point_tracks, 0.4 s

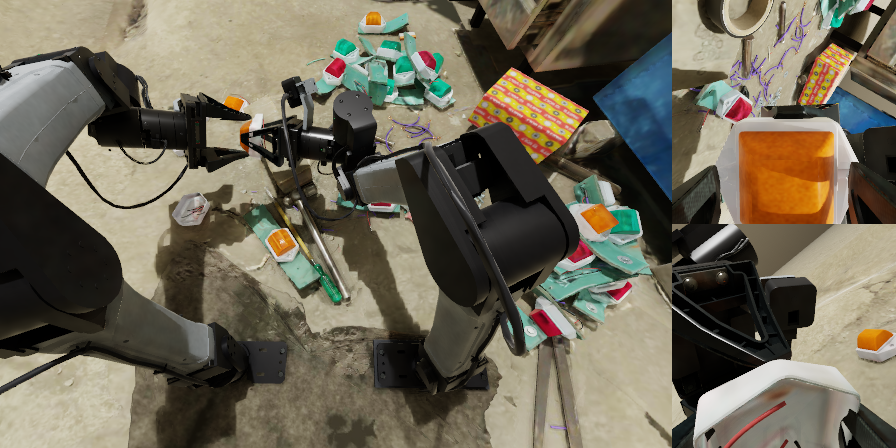R -143 -160 466, -99 -16 4, 13 -53 84, 56. L -167 -156 461, 83 -11 55, 24 -82 -53, 63. Camera 563, 1 -37 -93
0: (321.8, 144.8, 0.461)
1: (247.1, 140.1, 0.434)
2: (263.5, 129.8, 0.498)
10: (160.4, 130.0, 0.395)
11: (242.8, 111.4, 0.439)
12: (240.4, 158.3, 0.483)

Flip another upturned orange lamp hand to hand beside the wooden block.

0: (321.8, 144.8, 0.461)
1: (251.9, 137.1, 0.451)
2: (259.5, 132.2, 0.481)
10: (161.9, 130.2, 0.392)
11: (244.6, 112.7, 0.439)
12: (241.8, 157.9, 0.481)
